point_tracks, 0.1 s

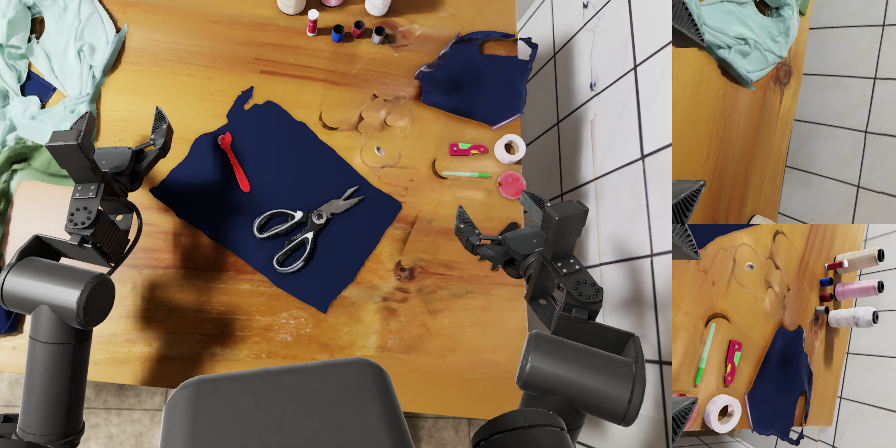R 252 -47 816, -27 -64 72, 96 -23 15, 108. L -341 -195 810, -4 -86 51, 100 -5 -2, 108. Camera 880, 10 -20 -97
0: (528.3, 244.8, 0.730)
1: (452.7, 204.3, 0.806)
2: (523.6, 187.4, 0.826)
10: (114.0, 163.8, 0.749)
11: (166.8, 102.8, 0.808)
12: (89.5, 107.4, 0.811)

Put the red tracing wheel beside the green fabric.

10: (149.0, 166.9, 0.761)
11: (195.9, 107.2, 0.826)
12: (120.9, 116.7, 0.830)
